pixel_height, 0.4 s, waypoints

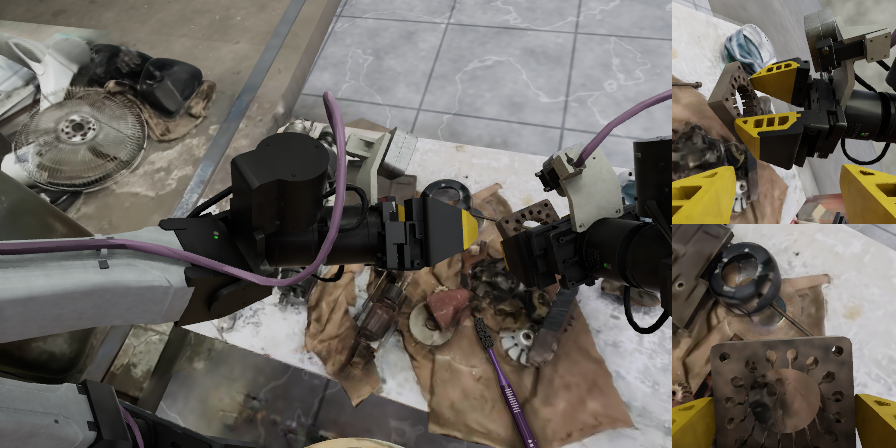R 165 467 232, -31 75 58, 92 10 37, 69. L 53 390 207, 94 31 13, 34 -82 -46, 54. Camera 561, -14 86 49, 99 16 0

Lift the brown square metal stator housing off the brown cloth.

R538225140529482505459 L452230171500500500499
